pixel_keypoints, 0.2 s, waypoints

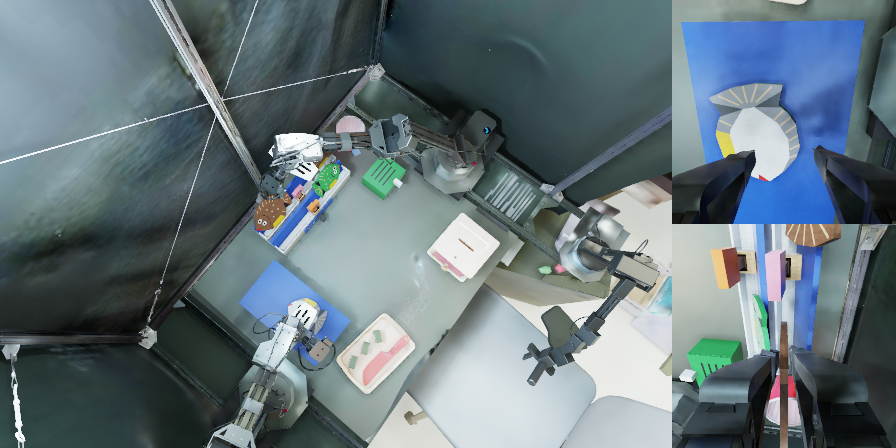R -94 -161 1382, 18 19 96, -78 -57 26, 7. L -111 291 1349, 6 15 99, -61 79 -9, 51. Camera 1511, -1 -22 -97

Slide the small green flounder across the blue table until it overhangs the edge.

R457402502470423503465419501 L456653500
